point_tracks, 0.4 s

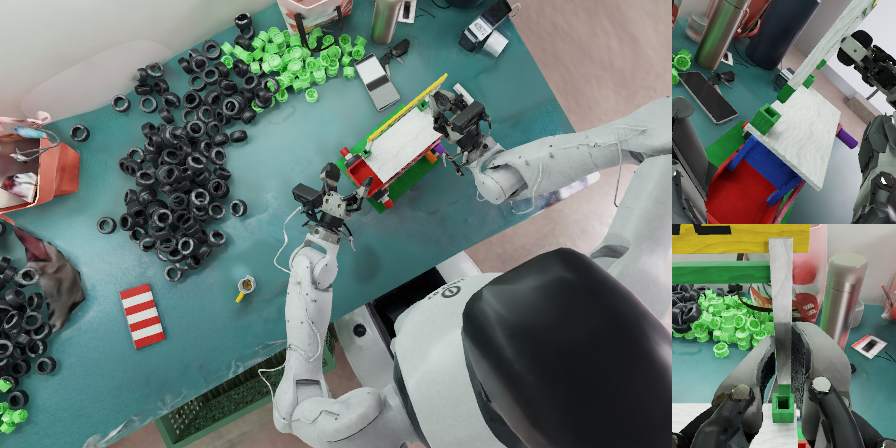R 223 -292 993, -64 -77 2, 77 -63 3, 9. L 37 -125 1027, 37 -93 -7, 74 34 -57, 99. Camera 1265, 0 -4 -100
0: (467.4, 136.6, 0.991)
1: (428.8, 100.3, 0.992)
2: (438.6, 92.2, 0.993)
10: (332.9, 218.1, 1.035)
11: (371.8, 178.1, 0.993)
12: (333.2, 164.4, 1.061)

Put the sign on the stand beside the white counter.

0: (465.1, 138.4, 1.003)
1: (428.4, 101.3, 1.005)
2: (435.0, 95.9, 1.006)
10: (333.0, 218.1, 1.035)
11: (372.0, 178.1, 0.992)
12: (333.1, 164.3, 1.061)
